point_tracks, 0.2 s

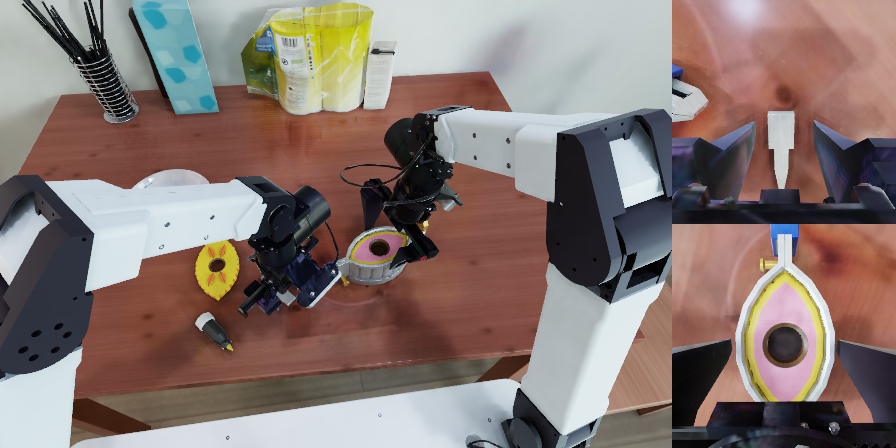R 79 37 668, -31 67 67, -43 -73 53, 87. L -89 124 664, -1 60 80, -64 61 -46, 44. Camera 623, 0 -60 -80
0: (411.5, 195.4, 0.587)
1: (397.0, 269.6, 0.639)
2: (366.6, 222.9, 0.697)
10: (276.8, 258.9, 0.568)
11: (271.6, 308.5, 0.649)
12: (297.5, 282.6, 0.679)

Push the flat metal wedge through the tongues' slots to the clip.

0: (409.8, 196.8, 0.590)
1: (396.1, 270.8, 0.642)
2: (365.5, 224.2, 0.700)
10: (276.8, 259.3, 0.569)
11: (281.3, 299.5, 0.661)
12: (289.4, 291.4, 0.670)
